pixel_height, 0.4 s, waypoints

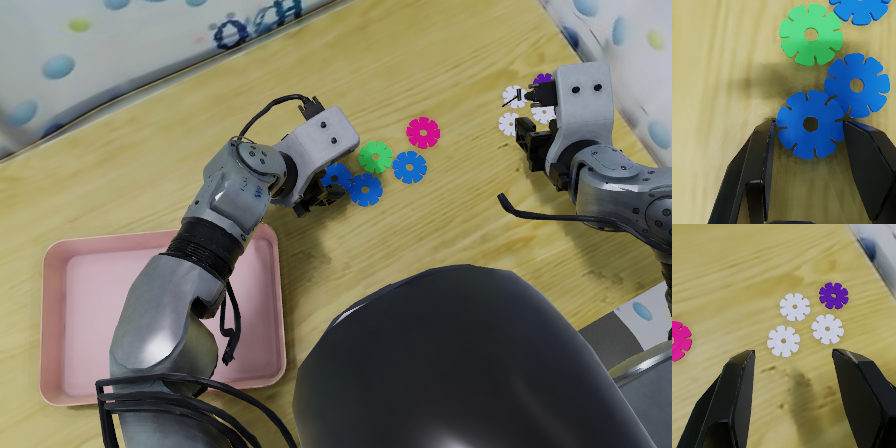R 226 627 296, -7 68 73, 100 1 9, 41. L -7 697 257, 51 82 27, 51 -3 -86, 40. Camera 713, 0 96 28, 100 0 0

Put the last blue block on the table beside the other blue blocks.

R542123084499500499501 L330179012501501502512
